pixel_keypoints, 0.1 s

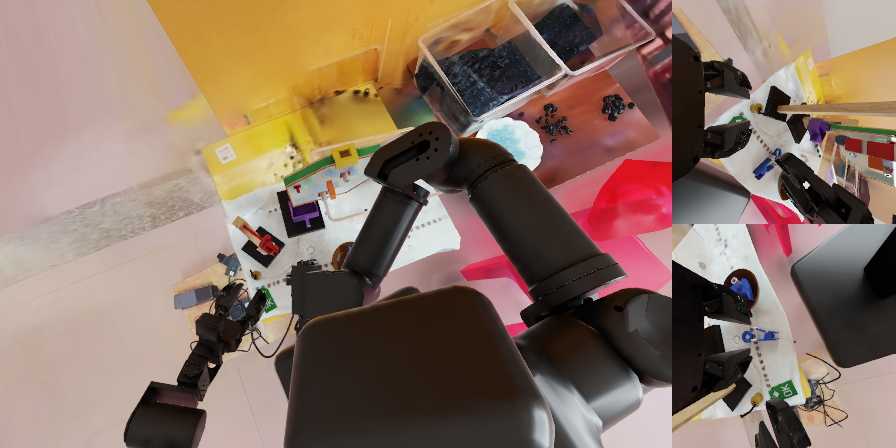R -60 136 834, -2 8 100, -100 1 -2, 46. L -227 172 843, 24 -60 76, 95 29 -8, 42. Camera 900, 1 -27 -96

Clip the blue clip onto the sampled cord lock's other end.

R470589510492577505464578513 L391655500426604500402591500
